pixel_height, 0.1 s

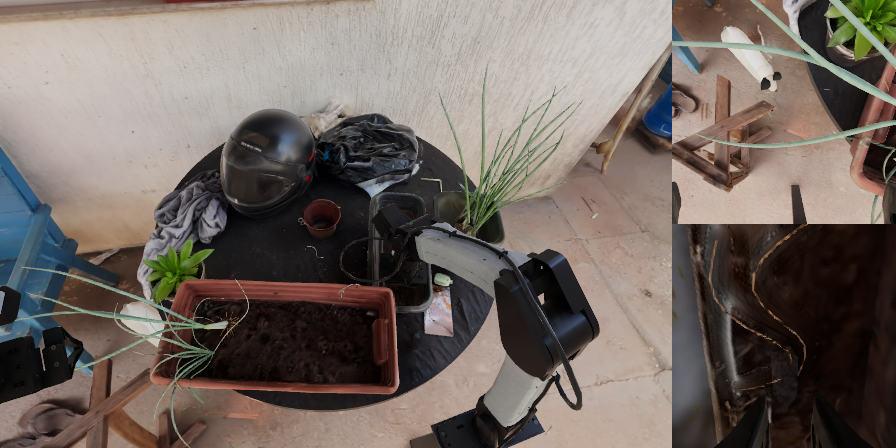R 149 753 363, 2 99 12, 100 -1 -8, 23. L -414 490 117, -15 88 44, 95 1 31, 98. Camera 800, 0 82 58, 100 0 0

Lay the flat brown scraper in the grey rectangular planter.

R400269099508500504504 L035360310
